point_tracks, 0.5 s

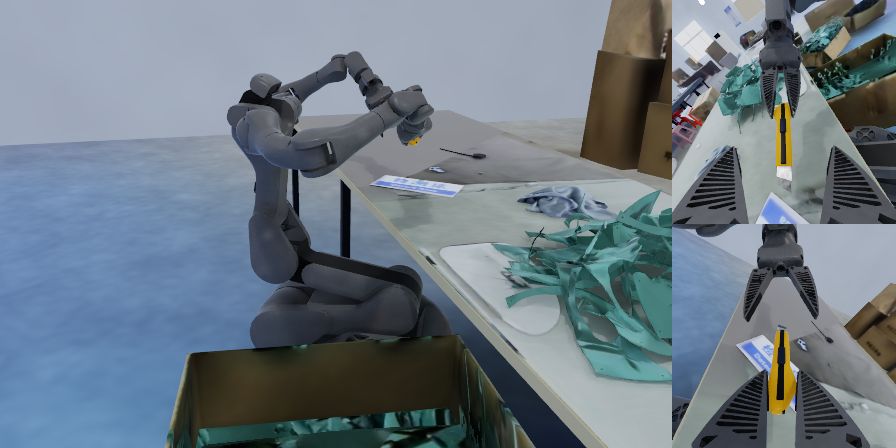R 243 -273 1885, 11 13 99, 88 -47 -3, 38. L 207 -338 1989, 40 74 -54, -86 51 6, 119. Base. Camera 619, 0 -94 -34
0: (413.0, 127.3, 1.767)
1: (404.2, 142.7, 1.886)
2: (420.2, 134.1, 1.885)
10: (381.7, 101.3, 2.054)
11: (379.9, 134.5, 1.993)
12: (415.5, 112.9, 1.985)
base: (0.000, 0.000, 0.000)

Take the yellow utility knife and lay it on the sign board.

0: (413.0, 127.3, 1.767)
1: (409.4, 139.9, 1.886)
2: (415.0, 136.9, 1.885)
10: (383.2, 103.2, 2.049)
11: (389.5, 131.7, 1.987)
12: (409.5, 119.3, 1.982)
